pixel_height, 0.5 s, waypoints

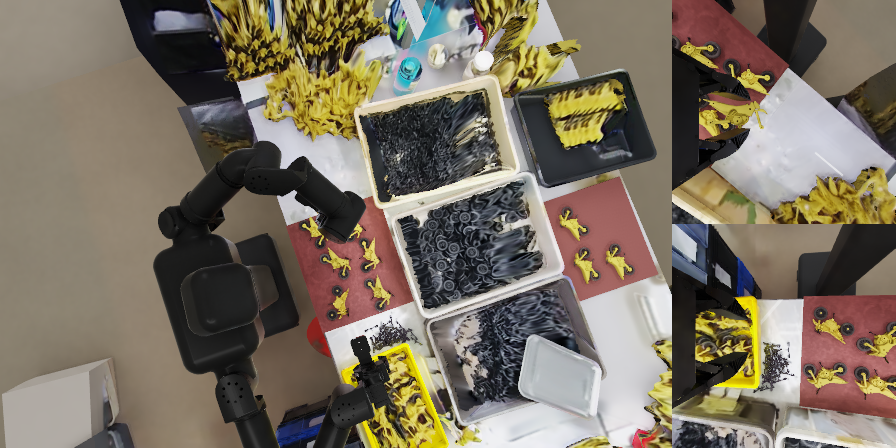R 110 1375 -321, 1 100 1, 93 -1 37, 57. L -32 1434 174, -14 97 19, 56 -8 83, 50. Camera 1511, 0 100 9, 100 0 0

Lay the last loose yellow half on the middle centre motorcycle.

R370377146499506501501 L328221077496473493488
